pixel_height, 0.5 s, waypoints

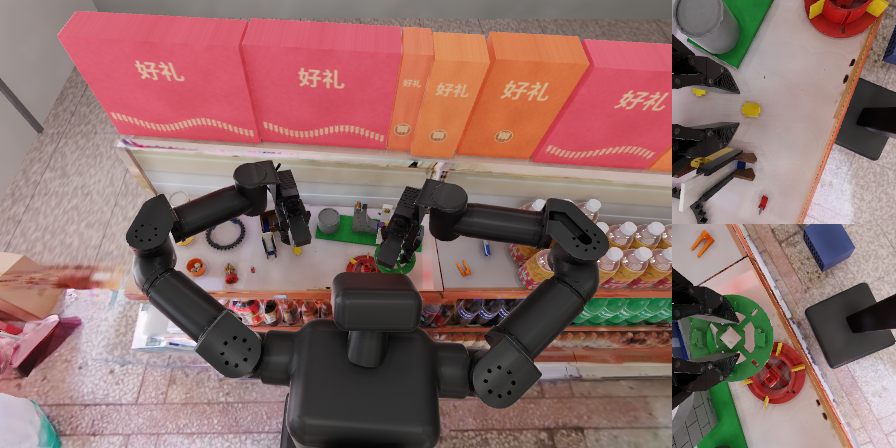R 179 992 508, 2 100 2, -89 1 45, 40. L -116 1036 590, 0 100 0, -95 0 -33, 38. Camera 1088, 1 85 53, 100 -1 0

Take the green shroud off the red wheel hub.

R421268023497499503489 L295238052500500500501
